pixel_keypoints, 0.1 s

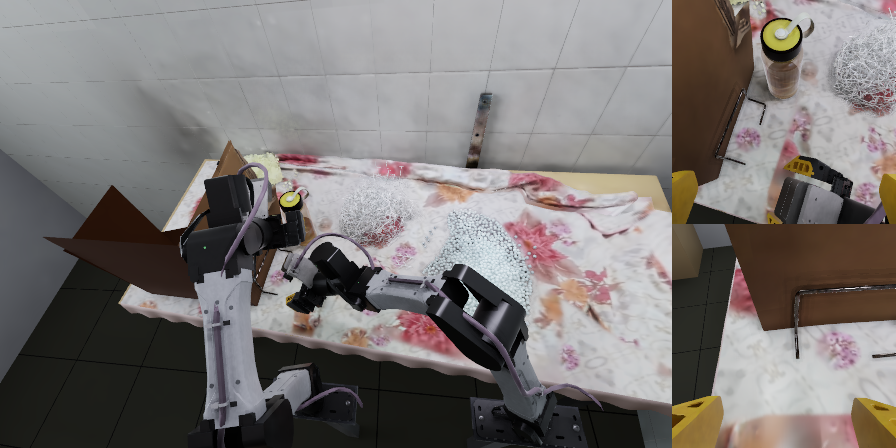R -101 156 854, -74 18 64, 28 -79 55, 66. L -134 8 700, 10 -10 99, 98 -14 -12, 94. Camera 870, -17 -58 -79

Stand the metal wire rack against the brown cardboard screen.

R501585496459614499473565501 L415517499463500499408511500
